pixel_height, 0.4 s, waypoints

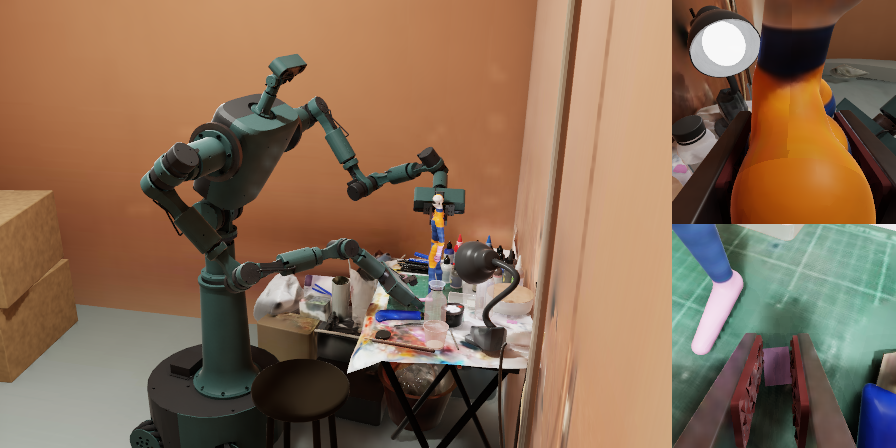R 238 827 1597, 72 68 15, 21 0 -98, 12. L 297 603 1684, -16 26 -95, -99 0 17, 33. Base. Camera 844, 0 34 94, 100 0 0

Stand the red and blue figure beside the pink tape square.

R418297037500500500493 L437218248501495500494 B500500500
